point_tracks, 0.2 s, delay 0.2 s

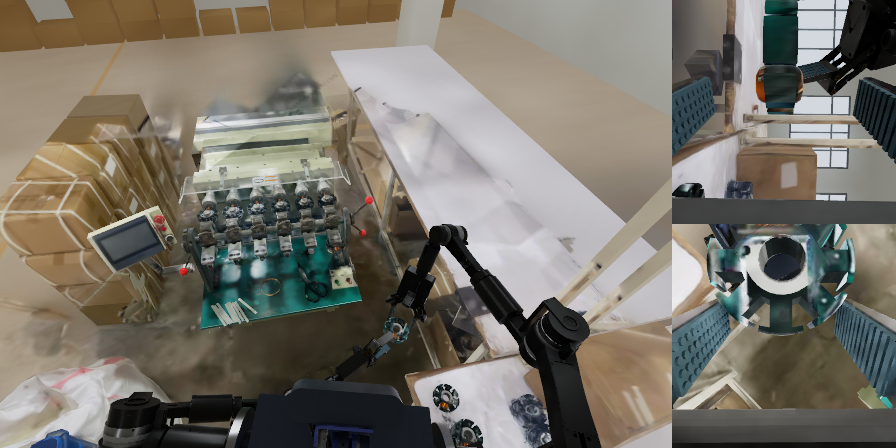R 218 335 1119, -24 87 42, -84 -40 36, 68. L 176 379 1072, 81 -42 40, 2 -68 -73, 83. Camera 1297, 1 -68 -73
0: (412.1, 294.8, 1.068)
1: (412.1, 329.1, 1.103)
2: (388.5, 315.9, 1.134)
10: (361.2, 361.9, 1.024)
11: (392.3, 333.5, 1.034)
12: (388.0, 346.7, 1.110)

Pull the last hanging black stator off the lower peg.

0: (412.1, 294.8, 1.068)
1: (406.4, 325.9, 1.110)
2: (393.9, 318.9, 1.127)
10: (358.3, 351.0, 1.068)
11: (386.8, 322.3, 1.086)
12: (382.2, 336.1, 1.161)
